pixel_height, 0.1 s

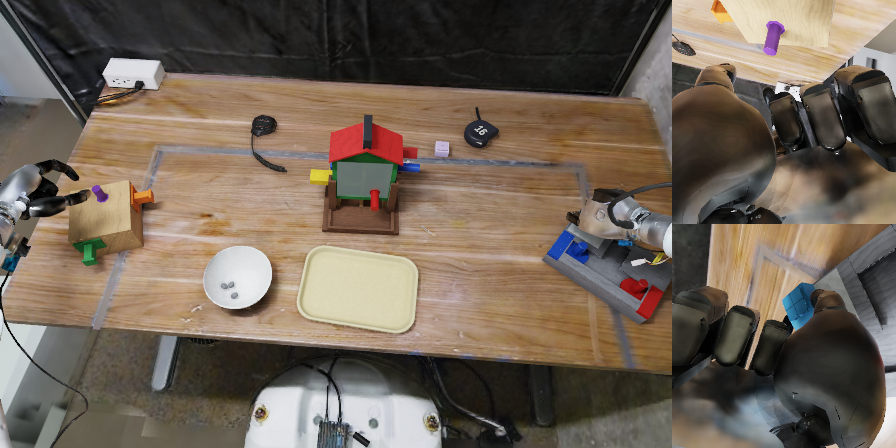R 544 822 504, 39 82 43, 76 -1 -65, 29, tips 4 -139 243, 4 -177 244, 13 -139 144, 30 -147 140, 45 -146 122. L -496 733 526, 47 73 50, -70 -4 71, 35, tips -41 137 239, -41 180 239, -17 145 149, 0 151 138, 18 158 128. Camera 900, 0 86 52, 100 0 0

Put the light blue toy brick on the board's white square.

R596222069500501502471i500500500r500500500l500500500 L080186167500500500501t500500500i500499500l500500500
